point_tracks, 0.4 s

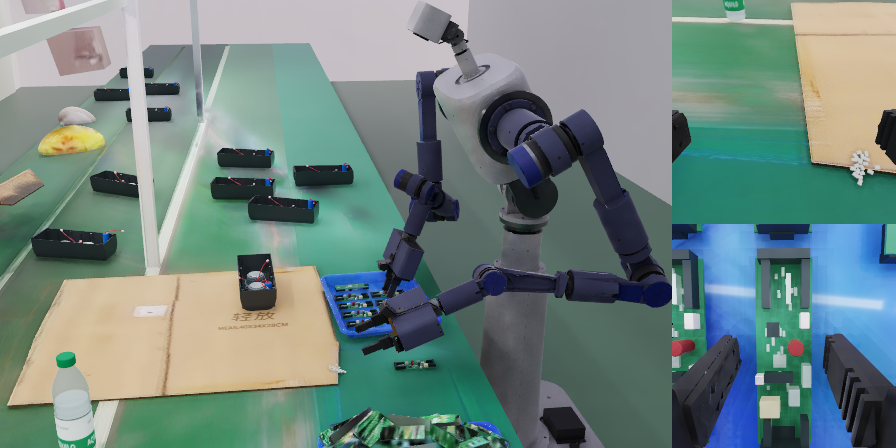R 140 174 1999, -34 91 25, -21 -33 92, 37. L 59 231 1527, -92 40 3, -13 -36 93, 82. Camera 870, 0 -94 -34
0: (404.8, 248.9, 1.969)
1: (391.5, 294.0, 1.972)
2: (385.6, 285.1, 2.025)
10: (419.6, 314.7, 1.524)
11: (361.2, 326.0, 1.574)
12: (369.4, 350.9, 1.480)

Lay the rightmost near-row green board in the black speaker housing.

0: (405.0, 249.0, 1.969)
1: (390.5, 292.3, 1.983)
2: (386.9, 286.9, 2.015)
10: (419.6, 314.8, 1.524)
11: (361.2, 326.0, 1.574)
12: (369.4, 350.9, 1.480)
